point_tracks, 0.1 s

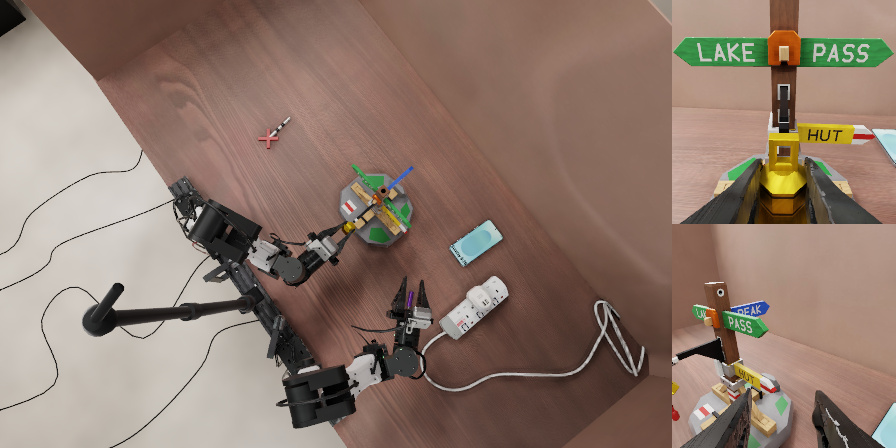R 182 140 1180, 14 -98 11, 99 14 6, 33. L 30 11 1256, 75 -66 7, 66 74 -10, 24. Camera 1406, 0 -15 -99
0: (406.5, 334.2, 1.167)
1: (401.8, 281.6, 1.178)
2: (423.6, 284.7, 1.181)
10: (312.0, 259.7, 1.247)
11: (353.5, 234.7, 1.253)
12: (342.0, 221.7, 1.258)

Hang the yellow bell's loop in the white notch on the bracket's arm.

0: (406.6, 334.1, 1.167)
1: (401.8, 281.6, 1.178)
2: (423.7, 284.7, 1.181)
10: (312.9, 258.7, 1.246)
11: (353.1, 232.0, 1.253)
12: (344.4, 222.3, 1.256)
